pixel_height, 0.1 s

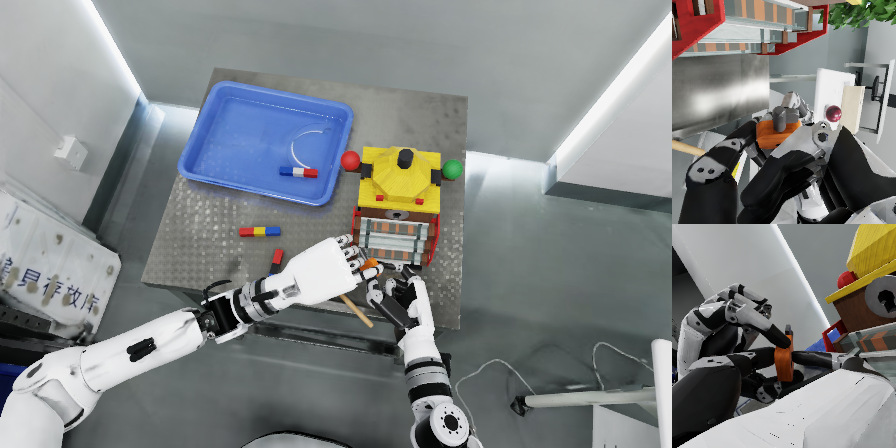R 55 654 213, -69 -24 68, 52 50 70, 11, tips -5 120 208, -5 149 201, -15 117 145, -33 120 143, -51 125 142. L 56 657 213, 84 54 -6, 53 -84 -7, 30, tips 86 96 177, 87 158 181, 74 120 126, 90 120 117, 107 125 111. Camera 799, 0 91 41, 100 0 0

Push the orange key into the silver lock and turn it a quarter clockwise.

R374269145500500500489 L373269142500500500517t500499500i501505501
